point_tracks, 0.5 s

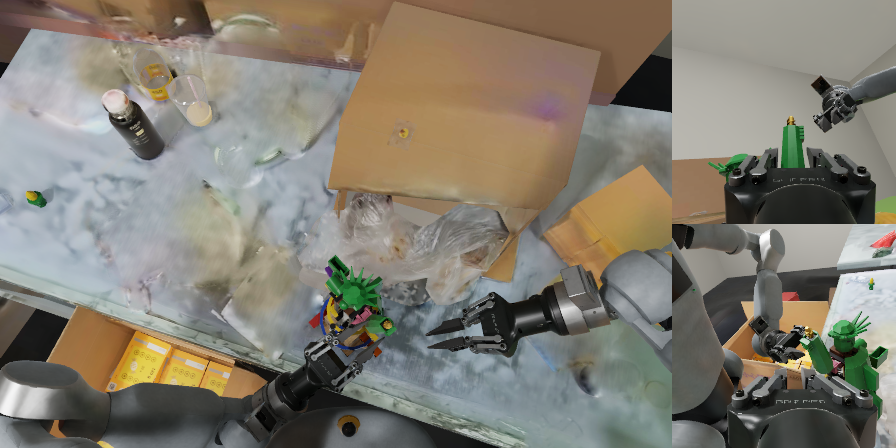R 148 177 803, -86 31 40, -5 -84 54, 17. L 57 175 848, 72 -62 -31, 64 77 -4, 35. Camera 1158, 0 -34 -94
0: (511.7, 321.3, 0.755)
1: (435.1, 351.8, 0.793)
2: (431.5, 328.3, 0.814)
10: (318.3, 372.1, 0.885)
11: (382.5, 346.0, 0.847)
12: (360.6, 319.4, 0.849)

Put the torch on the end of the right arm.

0: (511.6, 321.2, 0.755)
1: (435.1, 352.0, 0.793)
2: (431.4, 327.8, 0.814)
10: (285.2, 379.2, 0.896)
11: (346.9, 347.0, 0.871)
12: (324.3, 322.8, 0.871)
